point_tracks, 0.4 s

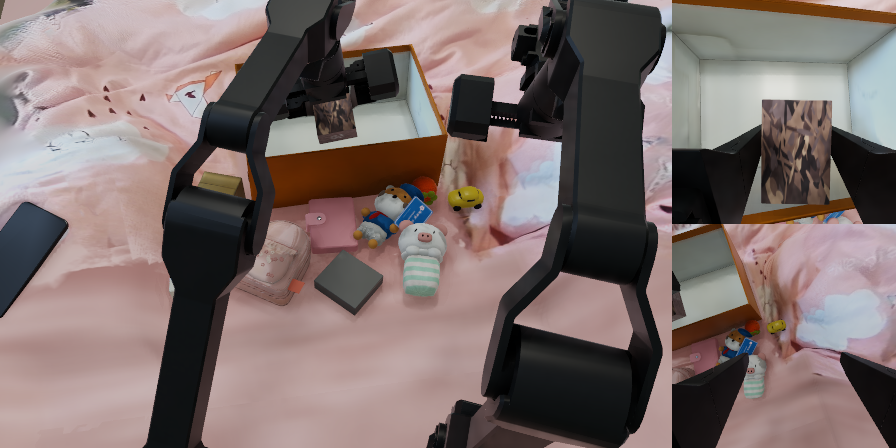R 215 -98 670, 7 14 99, 98 15 -9, 86. L -7 -168 852, 9 19 98, 98 -19 -5, 50. Camera 775, 0 -59 -81
0: (557.3, 100.9, 0.551)
1: (478.8, 131.2, 0.675)
2: (573.5, 143.7, 0.665)
10: (321.9, 70.0, 0.735)
11: (355.1, 102.3, 0.850)
12: (307.5, 111.9, 0.854)

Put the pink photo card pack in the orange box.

0: (557.2, 100.8, 0.552)
1: (478.7, 131.1, 0.675)
2: (573.6, 143.7, 0.665)
10: (327.7, 112.1, 0.815)
11: (349.0, 144.9, 0.929)
12: (317.7, 150.4, 0.930)
